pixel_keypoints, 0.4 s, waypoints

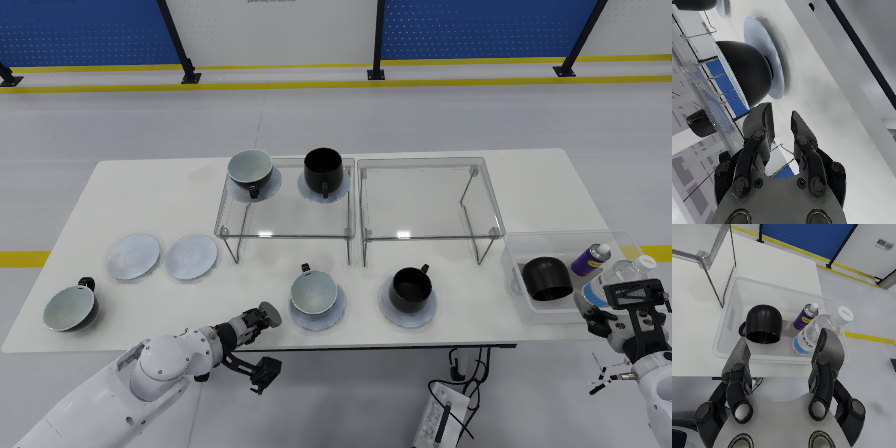R 495 128 639, 8 -55 83, 95 -21 -23, 85. L -140 204 759, 62 -13 78, -49 71 51, 22. Camera 780, -2 -57 -82

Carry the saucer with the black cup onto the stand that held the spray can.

R777696523707625518762599516 L390670500434645498440631502
